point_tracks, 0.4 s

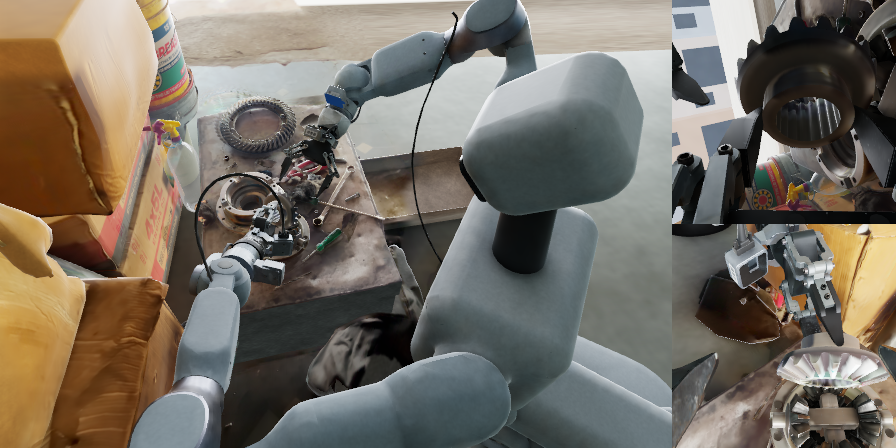R -90 -82 1033, -45 88 -15, -88 -41 24, 101. L -149 -23 1058, 19 -47 86, -14 85 50, 57. Camera 1016, 0 -61 -79
0: (321.2, 145.9, 1.051)
1: (320.1, 199.3, 1.018)
2: (276.3, 179.2, 1.048)
10: (257.4, 239.5, 0.955)
11: (273.7, 227.9, 1.077)
12: (275.7, 200.5, 1.039)

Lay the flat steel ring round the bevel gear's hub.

0: (321.6, 142.4, 1.058)
1: (320.4, 195.4, 1.025)
2: (276.8, 175.3, 1.055)
10: (257.2, 224.1, 0.954)
11: (270.8, 217.9, 1.073)
12: (275.1, 204.9, 1.063)
